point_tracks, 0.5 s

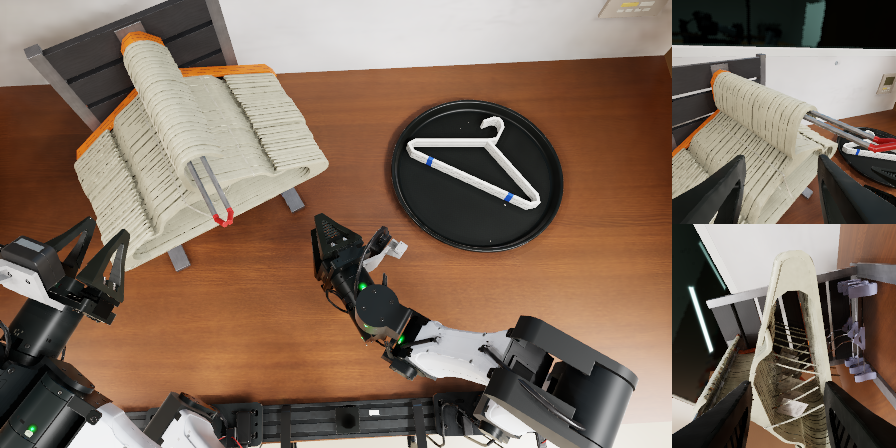R -27 7 751, -49 -80 34, -18 48 86, 46. L -271 12 541, 35 -85 40, 93 29 -20, 46. Camera 900, -1 -36 -93
0: (357.0, 290.9, 0.710)
1: (322.6, 218.1, 0.723)
2: (316.7, 237.2, 0.779)
10: (41.9, 330.7, 0.494)
11: (127.7, 242.8, 0.535)
12: (80.6, 226.0, 0.548)

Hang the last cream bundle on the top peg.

0: (356.7, 291.1, 0.712)
1: (322.3, 218.7, 0.726)
2: (316.7, 237.8, 0.783)
10: (42.0, 330.7, 0.494)
11: (127.8, 242.8, 0.535)
12: (80.7, 226.0, 0.548)
